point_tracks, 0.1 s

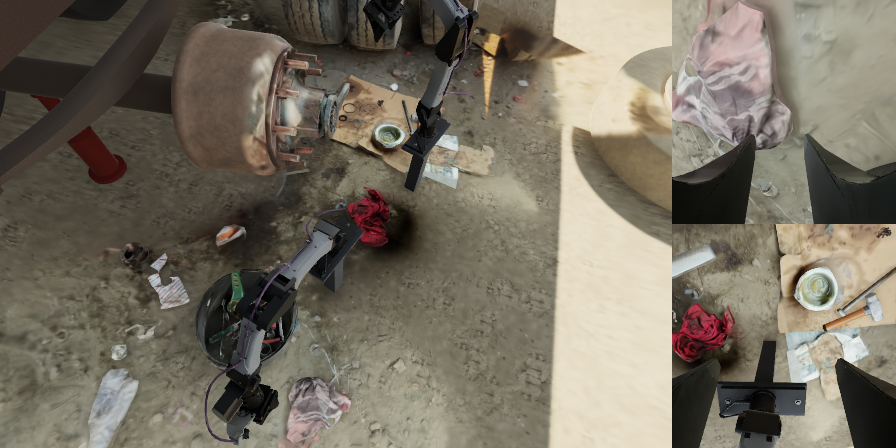R 165 -679 1272, -37 22 90, 58 -71 41, 87. L -204 560 1123, 23 81 54, -91 -2 41, 36. Camera 1387, 0 -51 -86
0: (401.0, 5.2, 1.164)
1: (374.7, 38.8, 1.250)
2: (390.6, 24.0, 1.294)
10: (257.1, 382.2, 1.057)
11: (263.0, 402.2, 1.134)
12: (278.2, 406.1, 1.111)

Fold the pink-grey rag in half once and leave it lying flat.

10: (261.9, 390.1, 1.063)
11: (269.4, 410.2, 1.137)
12: (284.8, 412.6, 1.115)
